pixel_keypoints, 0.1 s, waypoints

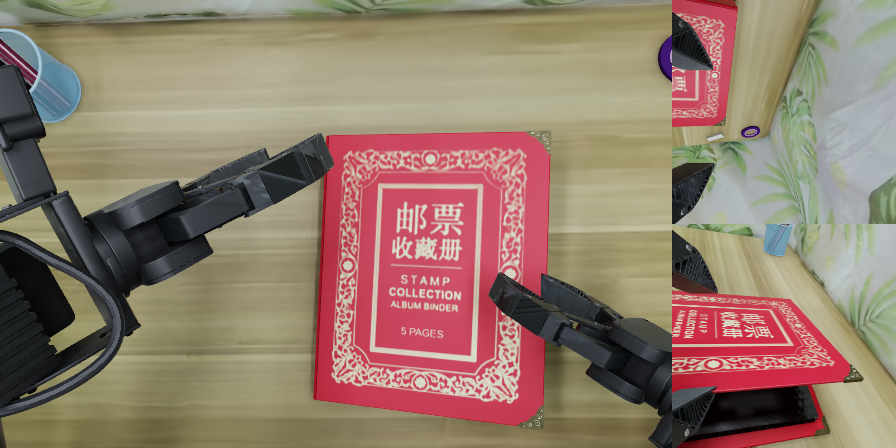R 192 61 576, -59 -43 69, 74 7 67, 83. L -31 -56 442, 72 -46 52, 58 -2 -81, 83. Camera 720, -4 -6 -100

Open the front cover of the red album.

R793691464655588469704586468 L332501502497384505432405497
